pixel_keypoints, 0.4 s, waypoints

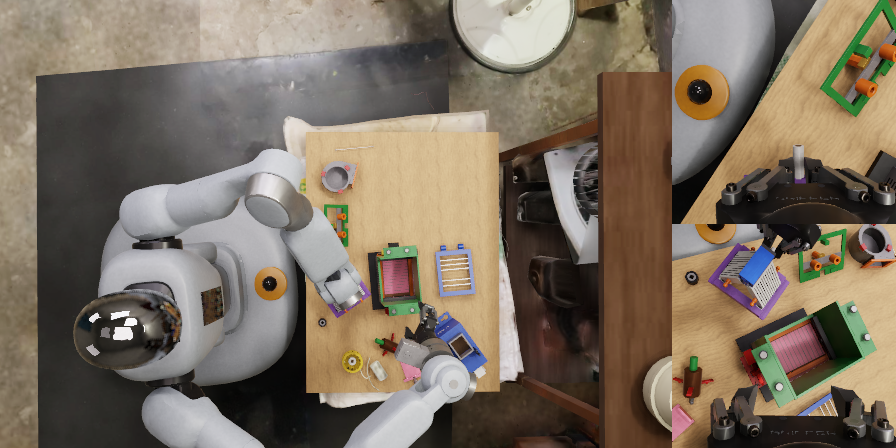R 186 220 1732, -11 -31 95, 38 -89 -24, 70. L -9 133 1887, -4 1 100, 82 -57 4, 11. Camera 1992, 2 -1 -100

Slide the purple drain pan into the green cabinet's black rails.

R589671499571659499584614500 L498584496499575496495584497
